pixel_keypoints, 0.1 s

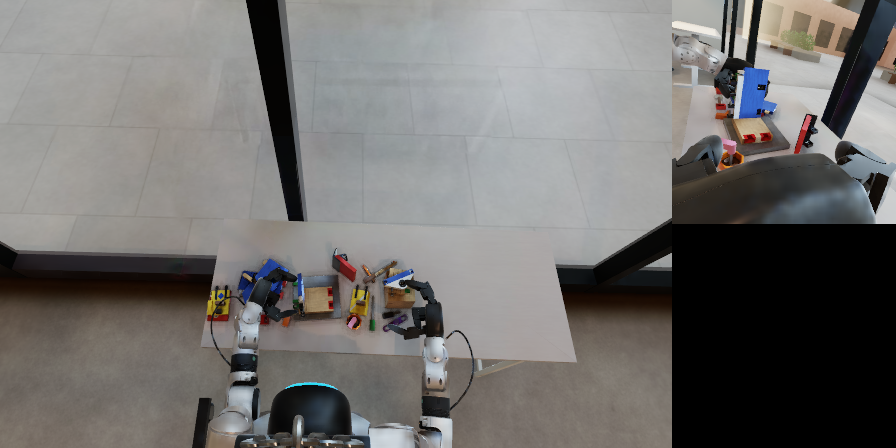R 156 192 989, -90 -34 28, 41 -89 21, 100, tips -25 25 128, -31 139 123, -51 43 53. L -110 183 1057, 96 6 27, -7 -89 45, 76, tips 22 33 128, 22 116 127, 47 33 51. Camera 1110, 2 -45 -89

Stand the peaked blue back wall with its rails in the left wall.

R610647500 L408604498454576500455633496t500500500i500500500
